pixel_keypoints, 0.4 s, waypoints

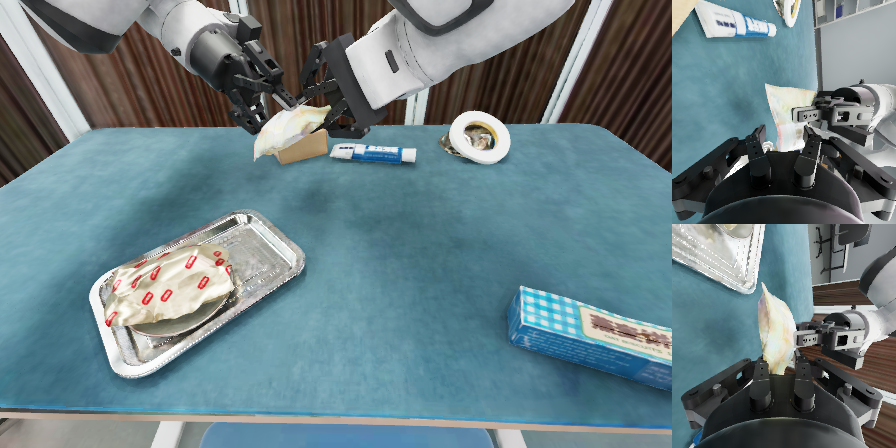R -43 -171 464, -70 12 71, -49 -81 -34, 30. L -83 -159 463, 73 69 0, 43 -45 -78, 57. Camera 335, -3 -75 -66

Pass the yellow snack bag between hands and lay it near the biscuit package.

R534279496481356497465312497 L391267501455320502440372502
